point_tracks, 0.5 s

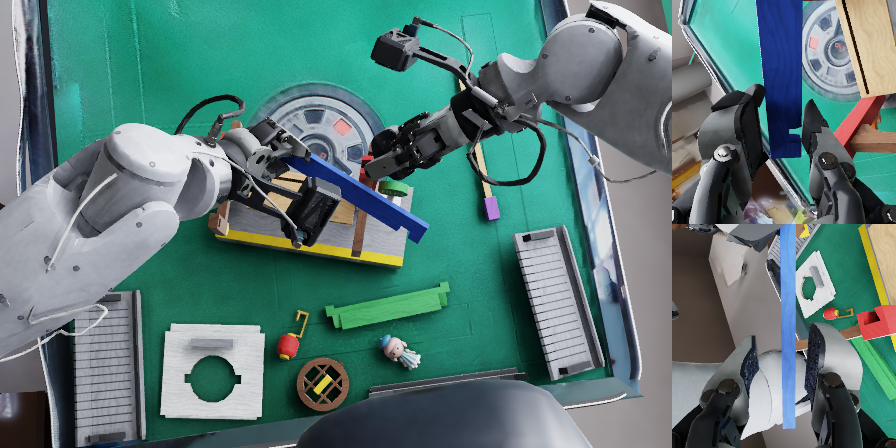R 47 -66 834, -80 40 46, 31 -38 87, 34. L -59 -81 858, 50 -21 84, -46 76 46, 23. Camera 1147, 0 -17 -98
0: (470.6, 116.7, 0.780)
1: (371.2, 173.2, 0.811)
2: (383.5, 158.3, 0.858)
10: (221.0, 169.4, 0.757)
11: (277.8, 169.0, 0.868)
12: (293.8, 139.1, 0.848)

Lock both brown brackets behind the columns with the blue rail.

0: (452.3, 128.1, 0.793)
1: (355.3, 183.0, 0.825)
2: (367.9, 168.3, 0.870)
10: (221.9, 167.9, 0.756)
11: (283.1, 159.3, 0.861)
12: (290.5, 145.6, 0.852)
